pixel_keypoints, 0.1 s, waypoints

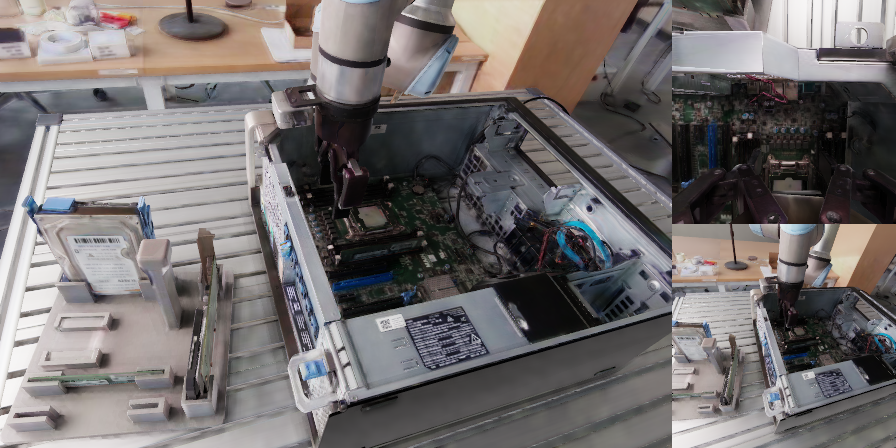R -4 -40 599, -13 68 72, -31 -72 62, 67. Camera 492, 12 -69 -72

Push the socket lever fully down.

R518354506513487507497430503
